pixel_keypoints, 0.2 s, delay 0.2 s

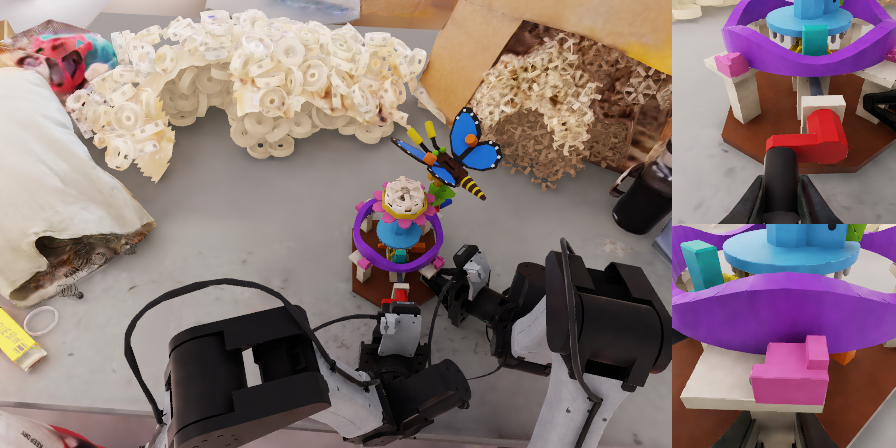R 178 97 841, -72 -38 59, 68 -57 46, 17. L 87 161 762, 0 -57 82, 100 4 2, 17. Camera 752, 0 -62 -78

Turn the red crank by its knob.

R652635508588599512598585510 L574716458573616452554619456
